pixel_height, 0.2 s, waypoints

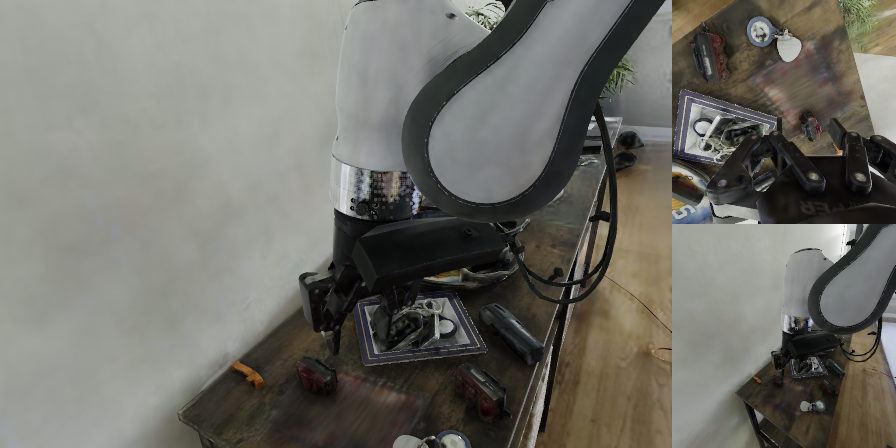R 1 330 396, -14 99 4, -89 -10 -44, 60. Camera 431, -3 42 90, 100 7 0

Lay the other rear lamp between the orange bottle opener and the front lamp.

R335338088506476501500
